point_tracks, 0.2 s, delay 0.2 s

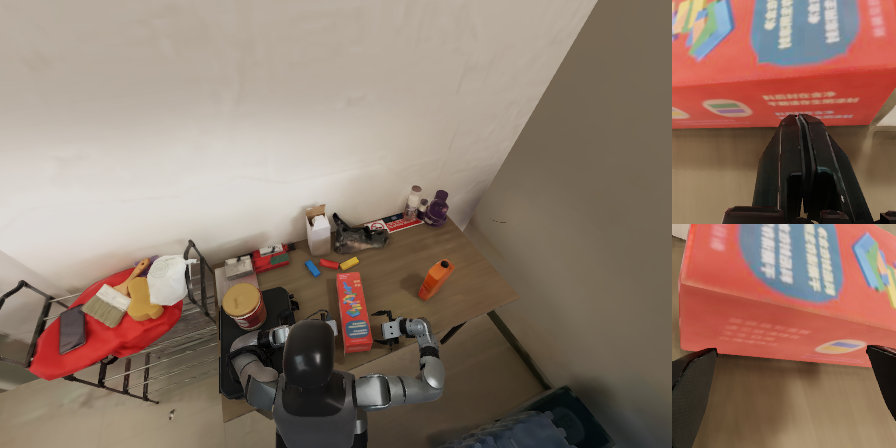R 148 385 1000, -80 23 56, -8 -96 27, 82. L 3 396 984, 75 23 62, 12 87 -47, 0. Camera 1082, 1 -66 -75
0: (406.1, 326.8, 0.933)
1: (377.3, 342.0, 0.986)
2: (374.0, 312.9, 1.014)
10: (310.4, 332.7, 0.910)
11: (337.3, 335.0, 0.980)
12: (336.6, 329.2, 0.989)

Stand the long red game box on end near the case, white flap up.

0: (399.4, 330.0, 0.949)
1: (371.7, 345.1, 1.002)
2: (368.1, 316.5, 1.029)
10: (316.4, 334.5, 0.928)
11: (342.7, 336.1, 0.997)
12: (342.1, 330.4, 1.006)
